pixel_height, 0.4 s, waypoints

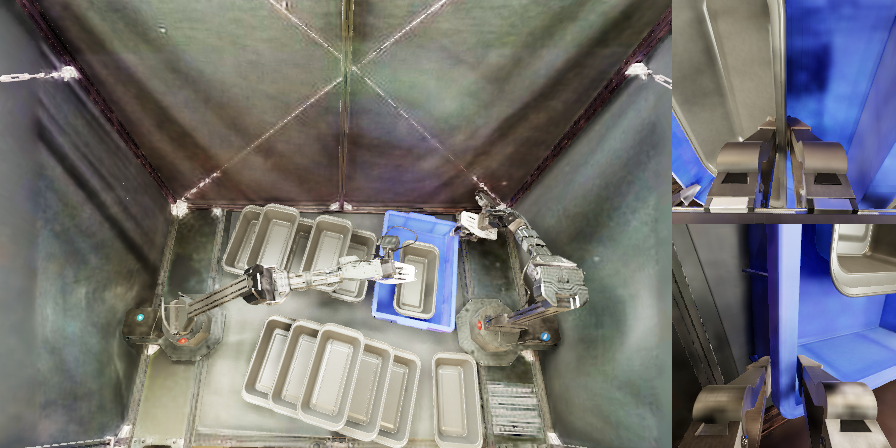R 407 1159 536, -48 87 15, -86 -50 15, 18. L 213 1187 394, 44 87 21, -89 41 19, 2. Camera 1239, 0 90 44, 100 -1 0

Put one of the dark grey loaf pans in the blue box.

R456234082501501500482 L401274072501499496498
